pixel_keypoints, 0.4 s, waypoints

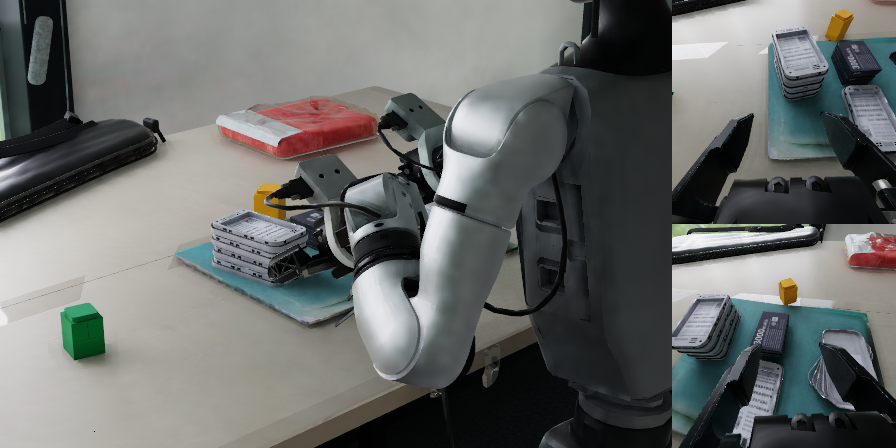R 46 -32 1397, -72 30 62, 57 -24 78, 64. L -32 40 1253, -53 29 80, 77 -23 60, 74. Camera 550, 0 -93 -37

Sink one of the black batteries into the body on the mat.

R608404498510471502550448499 L522513494493542496419579493
